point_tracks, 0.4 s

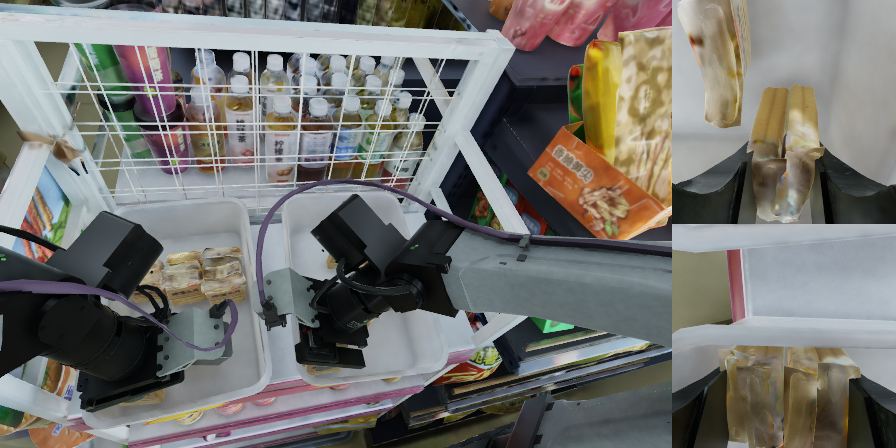R -26 170 517, -65 56 52, -18 -77 61, 61. L -249 198 454, 13 58 81, 25 77 -59, 28. Camera 566, 15 -59 -80
0: (376.9, 305.3, 0.455)
1: (322.2, 371.6, 0.492)
2: (313.8, 316.4, 0.542)
10: (69.3, 354.0, 0.358)
11: (136.9, 401.7, 0.440)
12: (139.5, 362.7, 0.469)

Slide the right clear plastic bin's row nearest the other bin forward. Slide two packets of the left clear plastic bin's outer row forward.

0: (383.6, 306.5, 0.446)
1: (331.1, 382.8, 0.476)
2: (319.9, 316.6, 0.538)
10: (59.8, 357.4, 0.346)
11: (127.1, 416.1, 0.421)
12: (131.7, 366.1, 0.458)
